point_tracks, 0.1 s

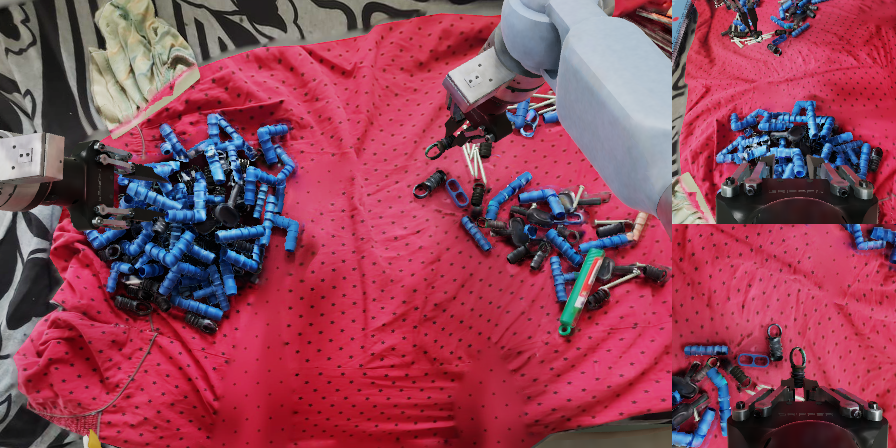R 145 -105 1167, -20 30 93, -55 -82 15, 11. L -197 -30 1046, 56 9 82, 1 99 -12, 36. Camera 1107, 0 -34 -94
0: (485.9, 98.6, 1.055)
1: (459.2, 149.6, 1.165)
2: (445.2, 129.8, 1.169)
10: (75.6, 183.4, 0.947)
11: (159.6, 222.1, 1.043)
12: (160.4, 172.6, 1.049)

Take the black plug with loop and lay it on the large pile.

0: (472.5, 109.0, 1.033)
1: (438.1, 151.8, 1.144)
2: (430.2, 137.7, 1.146)
10: (95.6, 183.9, 0.943)
11: (179.1, 219.1, 1.039)
12: (179.6, 169.4, 1.043)
